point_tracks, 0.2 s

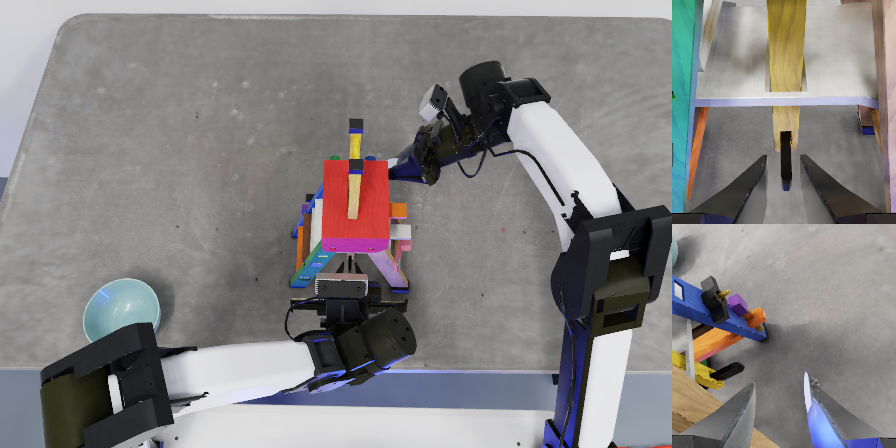R 89 -85 805, -80 31 52, 27 -57 77, 25. L 20 71 790, 3 -59 80, 100 3 -2, 16. Camera 839, 0 -41 -91
0: (462.1, 140.1, 0.743)
1: (389.3, 177.3, 0.788)
2: (394.6, 163.4, 0.822)
10: (348.3, 328.6, 0.693)
11: (360.7, 270.3, 0.790)
12: (337.5, 269.6, 0.790)

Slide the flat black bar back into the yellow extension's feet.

0: (464.4, 136.9, 0.740)
1: (389.9, 175.1, 0.779)
2: (396.5, 160.3, 0.821)
10: (348.4, 333.9, 0.684)
11: (361.5, 274.3, 0.780)
12: (337.4, 273.6, 0.781)
